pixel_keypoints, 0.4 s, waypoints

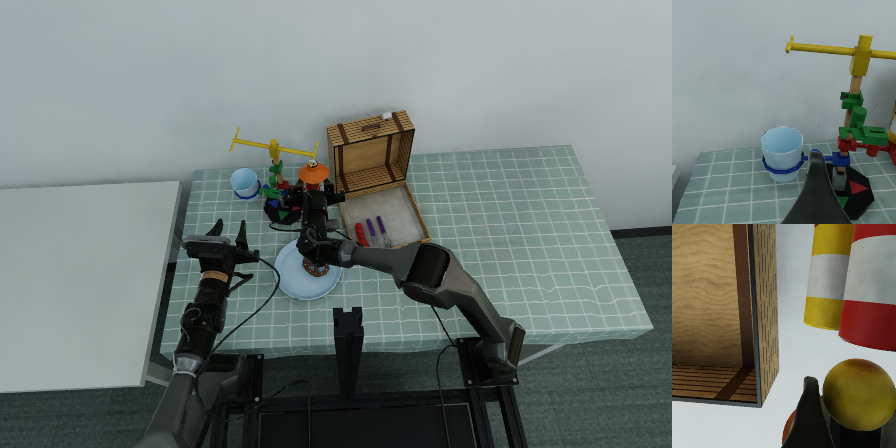R -57 -113 966, -8 -75 65, -100 7 -4, 47. L -225 5 834, 6 -79 61, 100 7 -1, 44. Camera 981, -2 -50 -87

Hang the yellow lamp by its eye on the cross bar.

R482504465495449474465451470 L390565512422508528391497521
